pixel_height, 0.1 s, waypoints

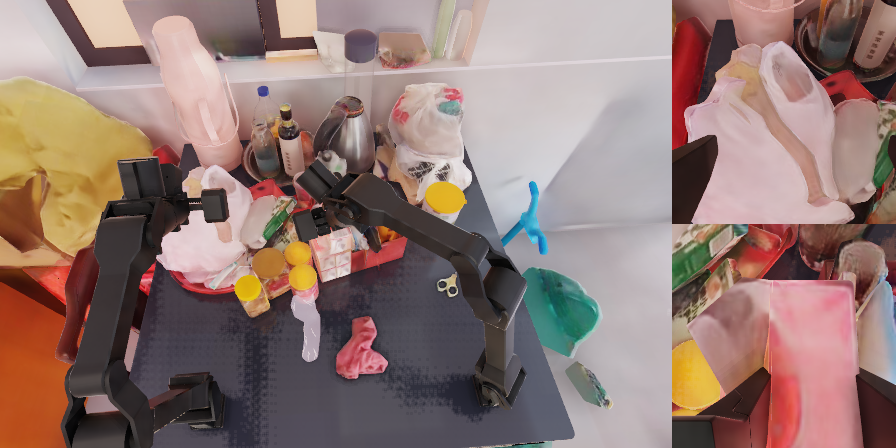R -16 673 471, -16 86 49, 94 -1 33, 30. L -308 581 459, -4 63 77, 100 0 6, 86. Camera 877, -1 83 56, 100 2 0

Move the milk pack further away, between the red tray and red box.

R333212205501499501470 L190200296
